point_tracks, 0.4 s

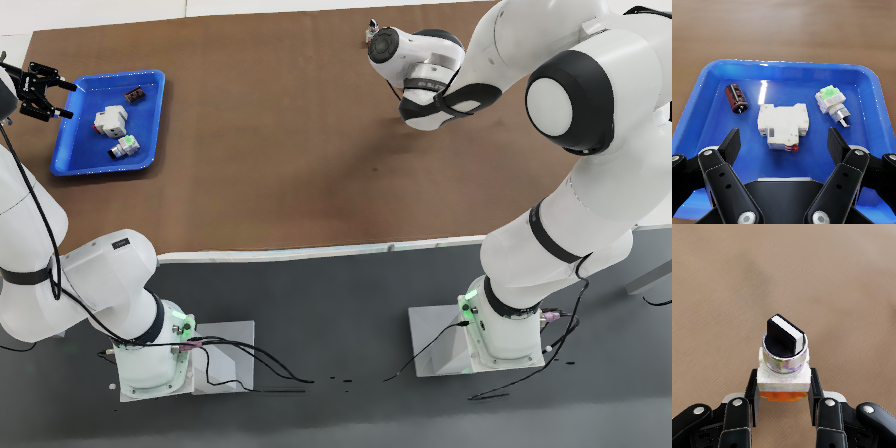R 250 -329 1148, 47 3 88, 76 51 -41, 37. L -651 -303 1108, 75 18 63, 14 89 -43, 85. Camera 967, -2 -43 -90
0: (419.1, 81.9, 1.042)
1: (423.9, 91.9, 1.160)
2: (442.7, 100.6, 1.136)
10: (16.1, 83.9, 1.033)
11: (72.0, 119.0, 1.086)
12: (76.6, 86.3, 1.131)

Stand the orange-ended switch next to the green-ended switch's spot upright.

0: (406.2, 92.9, 1.083)
1: (424.1, 88.6, 1.179)
2: (430.2, 92.4, 1.172)
10: (16.2, 83.8, 1.033)
11: (72.0, 119.0, 1.086)
12: (76.7, 86.3, 1.131)
